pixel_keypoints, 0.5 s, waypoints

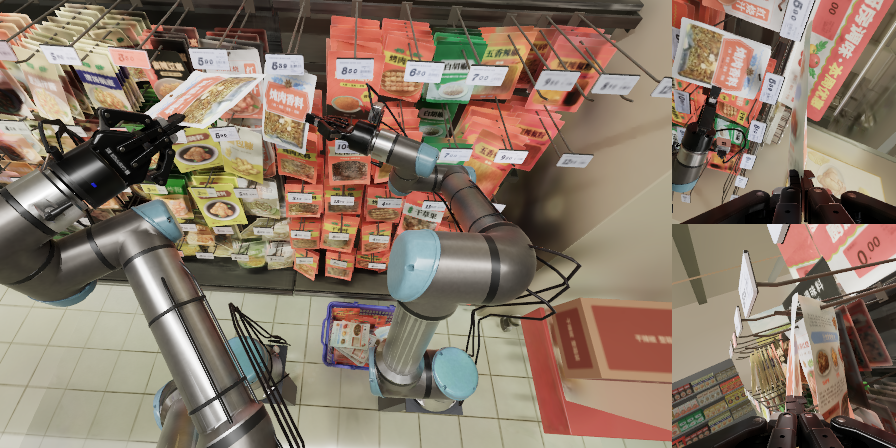R -63 -263 815, -92 -38 13, 32 -49 81, 1. L -241 -155 497, 64 -65 41, -27 -69 -67, 4. Camera 1941, 2 -53 -85

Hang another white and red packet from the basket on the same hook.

R517359517472337506479332533 L270416500340340503347357497
